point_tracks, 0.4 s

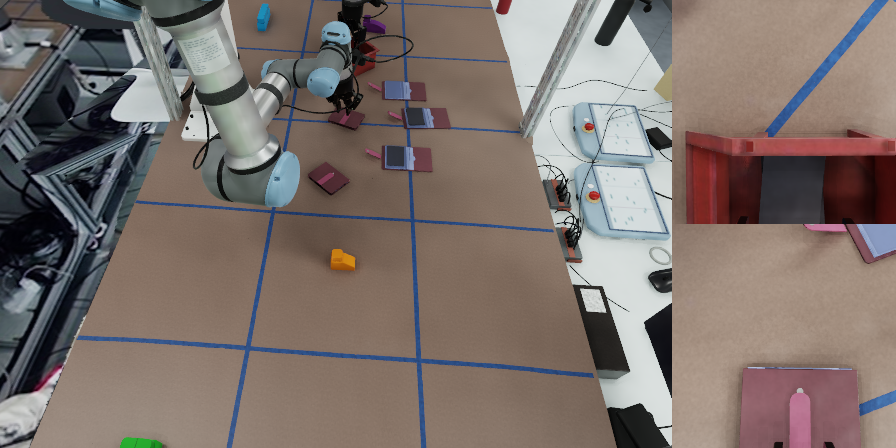R 25 -373 1431, 8 42 90, 90 36 -25, 31. L 55 -665 1624, -1 59 81, 57 67 -48, 66. Camera 1001, 1 -59 -81
0: (341.1, 84.0, 1.323)
1: (336.7, 107.7, 1.437)
2: (350.8, 112.2, 1.425)
10: (352.4, 13.2, 1.527)
11: (357.8, 50.3, 1.604)
12: (344.2, 39.4, 1.645)

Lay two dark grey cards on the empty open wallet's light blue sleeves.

0: (341.2, 84.0, 1.323)
1: (336.7, 107.8, 1.438)
2: (351.0, 112.3, 1.425)
10: (352.6, 18.7, 1.544)
11: (358.0, 55.2, 1.621)
12: (344.5, 44.3, 1.662)
